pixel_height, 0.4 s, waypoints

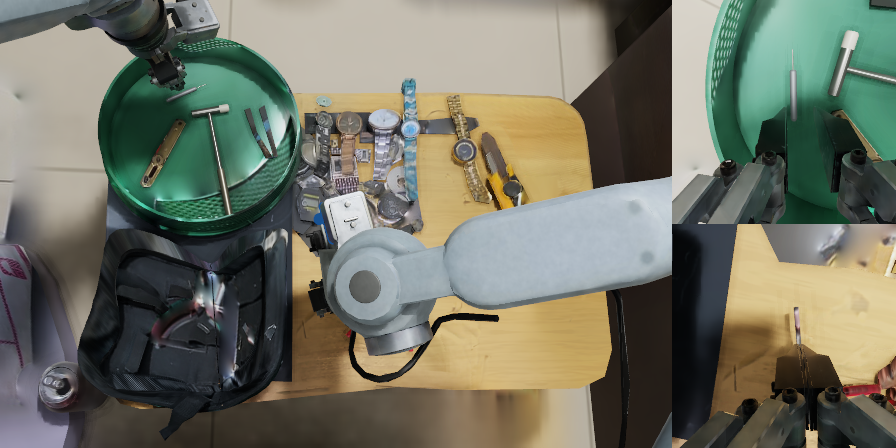R 87 881 125, -3 99 10, 96 0 28, 2. L -127 852 395, 12 99 6, 45 0 -89, 18. Camera 914, 9 97 24, 100 -9 0

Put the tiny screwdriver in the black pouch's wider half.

R326293101500498502498 L176080062500500500499
